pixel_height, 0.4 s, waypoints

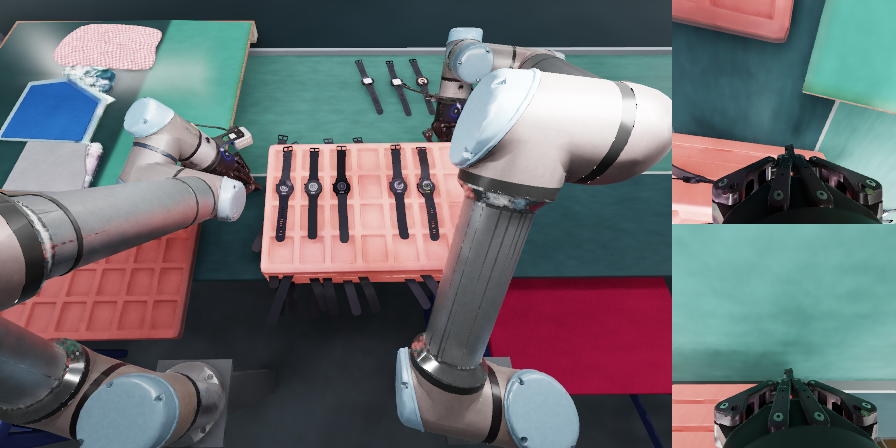R 309 754 541, 0 85 -53, 100 0 1, 0. L -206 706 417, 42 90 8, -19 0 98, 0. Camera 759, 0 91 40, 100 -1 0

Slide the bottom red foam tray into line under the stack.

R450151030501500500522 L251185068500489500522
